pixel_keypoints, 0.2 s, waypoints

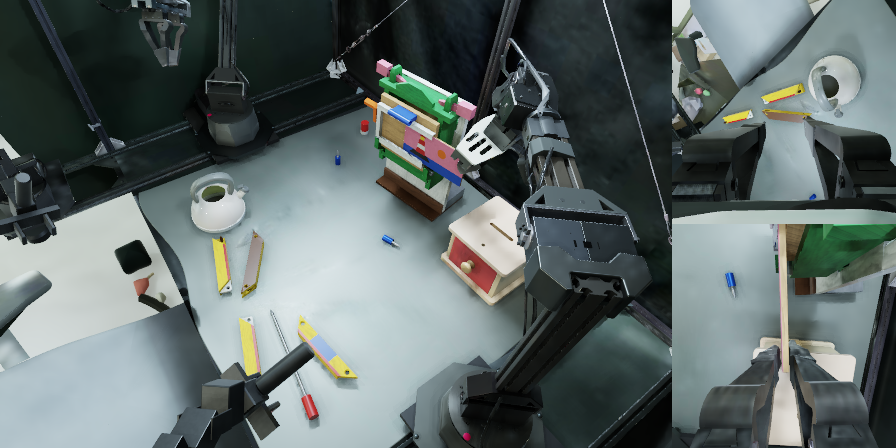R 240 -107 831, -15 45 88, 76 -52 39, 4. L -315 -307 831, -8 93 36, 13 -34 93, 30. Camera 794, -1 -65 -76

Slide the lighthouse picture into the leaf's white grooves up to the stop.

R653350502621415503627408501 L330151500340256503326256497
